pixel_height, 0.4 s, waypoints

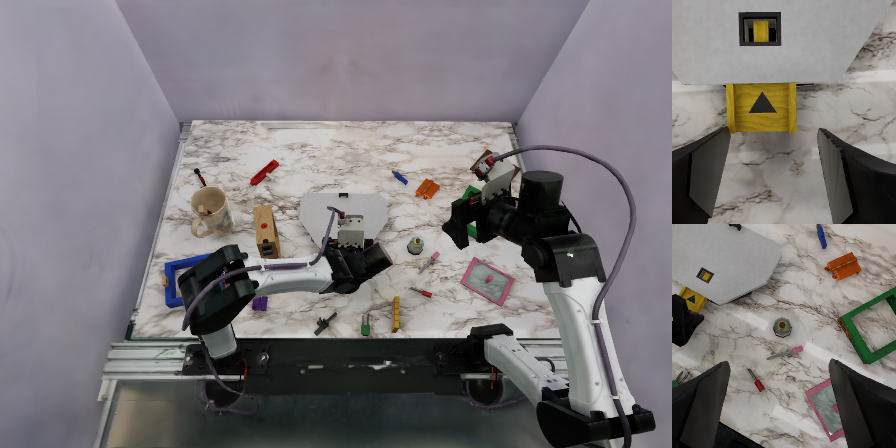R 269 662 395, -41 56 72, 87 0 49, 82. L 36 895 397, 3 68 73, 100 -2 -2, 71. Camera 951, 1 87 50, 100 -1 0

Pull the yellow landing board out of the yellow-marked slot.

R463217290500500500500 L344263032496498499501
